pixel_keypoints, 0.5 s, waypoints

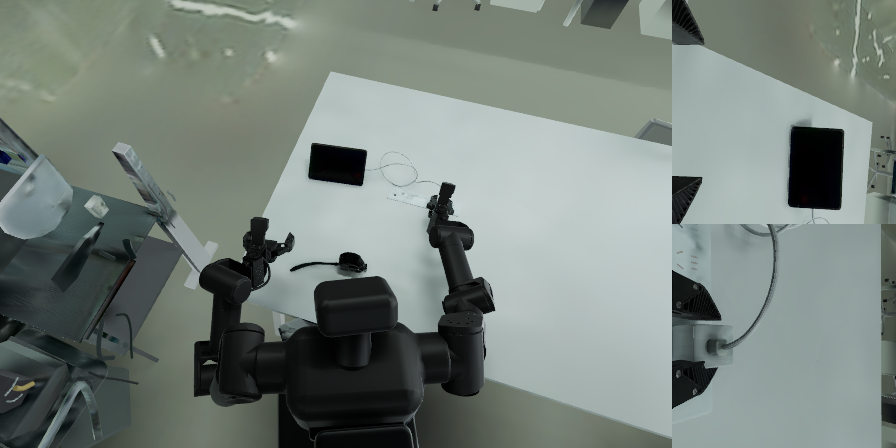R 418 -93 1585, 27 -38 89, 95 28 -17, 35. L -203 25 1333, 11 -42 90, 99 10 -7, 108. Camera 1383, 0 -49 -87

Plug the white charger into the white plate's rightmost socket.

R605479499603463497608464501
